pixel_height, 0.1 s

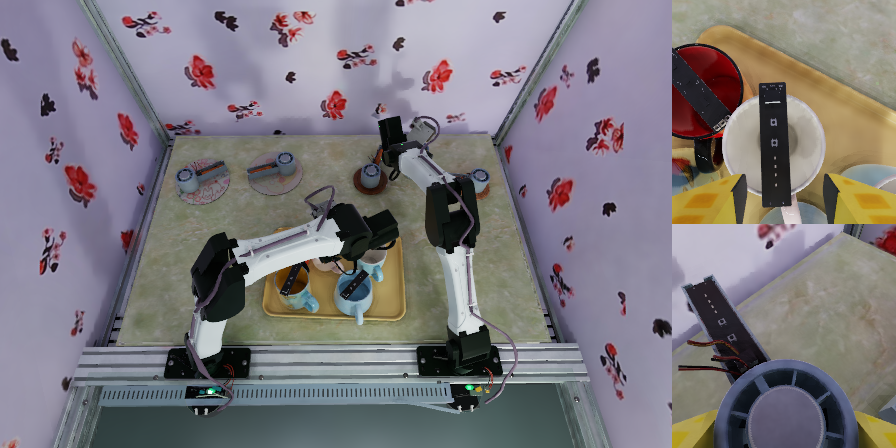R 255 860 769, 55 56 62, 72 4 -69, 59. L -7 797 419, -23 84 49, 90 -1 45, 40. Camera 960, 1 86 51, 100 -1 0

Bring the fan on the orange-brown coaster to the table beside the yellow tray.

R419149096504504497459 L328241167503496505501
